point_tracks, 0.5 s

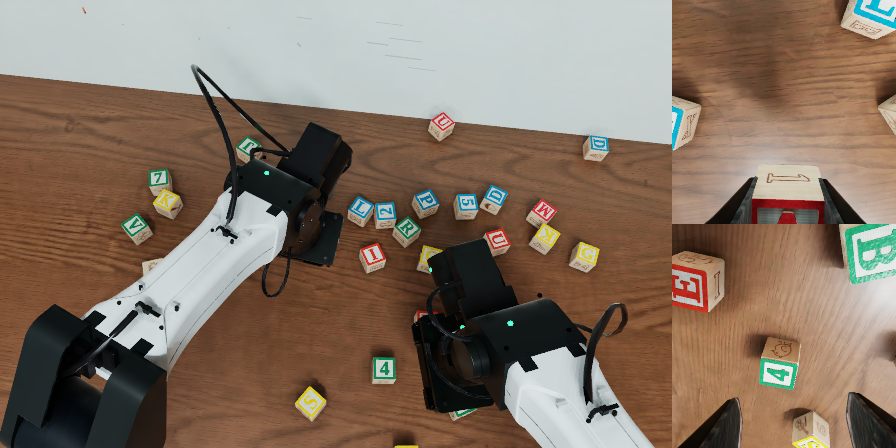R 115 174 672, -17 33 93, 14 94 -31, 49. L -41 27 766, 7 20 98, 97 22 -11, 29. Camera 777, 3 -46 -89
0: (468.8, 356.5, 0.561)
1: (424.8, 338.6, 0.683)
2: (435.7, 396.4, 0.662)
10: (294.4, 226.2, 0.649)
11: (323.8, 247.0, 0.764)
12: (289.7, 239.2, 0.769)

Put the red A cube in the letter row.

0: (498.7, 382.5, 0.563)
1: (452.4, 362.8, 0.685)
2: (473.3, 419.1, 0.664)
10: (331.1, 271.4, 0.614)
11: (351.0, 280.1, 0.731)
12: (322.1, 276.8, 0.734)
